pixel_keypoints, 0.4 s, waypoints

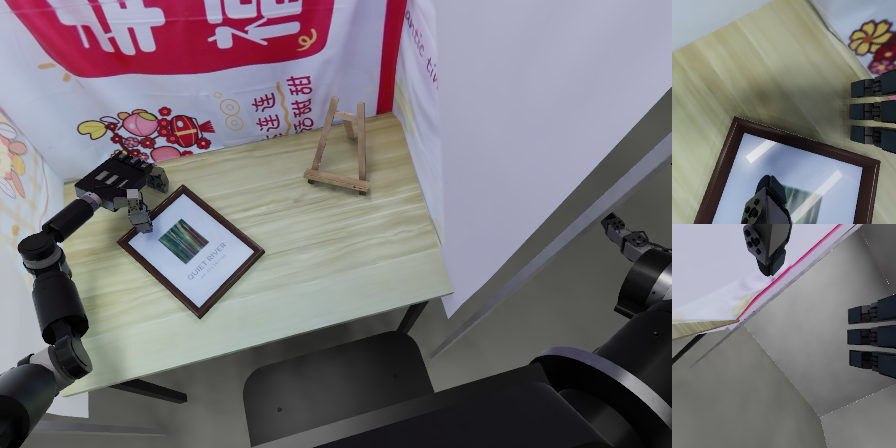R 519 -32 759, -41 -45 80, -85 50 -16, 114, tips -112 -40 144, -161 -173 131, -136 -195 131, -109 -214 123. L -499 -27 1139, -13 70 70, -34 -69 63, 114, tips -112 42 144, -161 174 130, -136 197 129, -109 215 122. Camera 1060, 0 -45 -90

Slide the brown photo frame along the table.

R851608518788546538751603489t500500500i500500500m500500500r500500500 L309437500316466501320517501t500500500i500500500m500500500r500500500
